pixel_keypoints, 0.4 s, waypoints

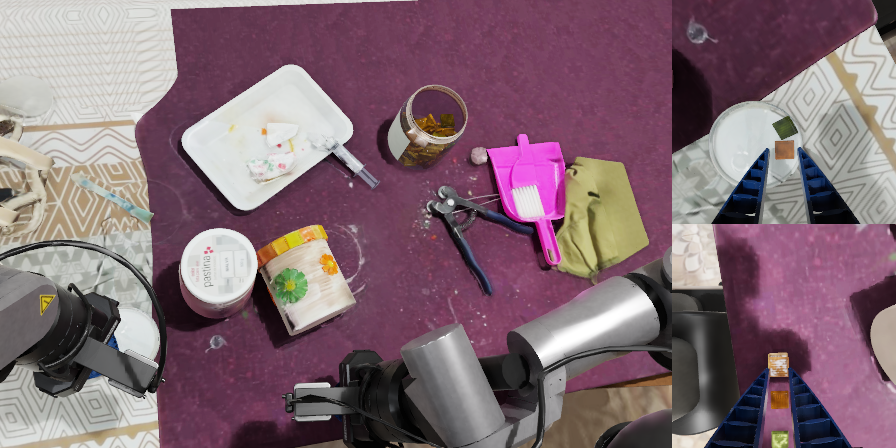R 3 241 808, -42 29 86, -6 -96 29, 18. L -302 175 779, 7 40 91, -38 86 -34, 27. Camera 859, 17 -30 -94

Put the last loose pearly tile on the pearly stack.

R544763500502785501502747500 L226668502262722502279678500
